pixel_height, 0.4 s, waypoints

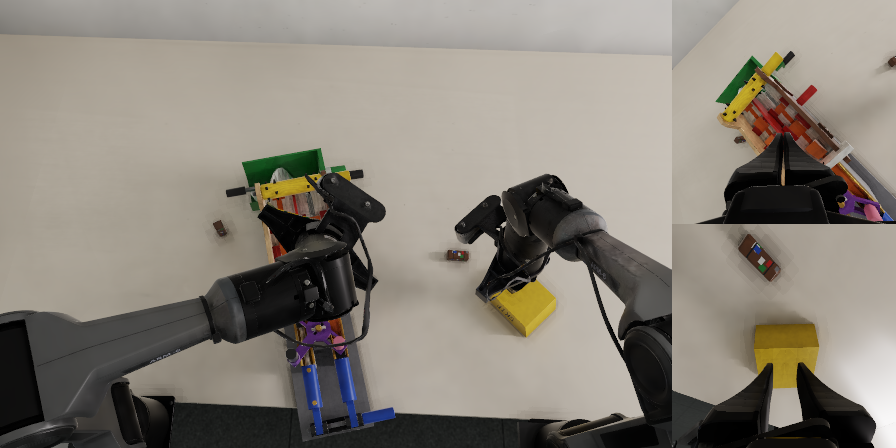R 270 778 227, 18 97 -14, 77 -6 63, 22. L -28 650 247, -6 85 52, 81 35 -47, 0. Camera 840, -1 93 38, 100 1 0

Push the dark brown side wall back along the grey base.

R487250093523511497499 L310250190500524513500
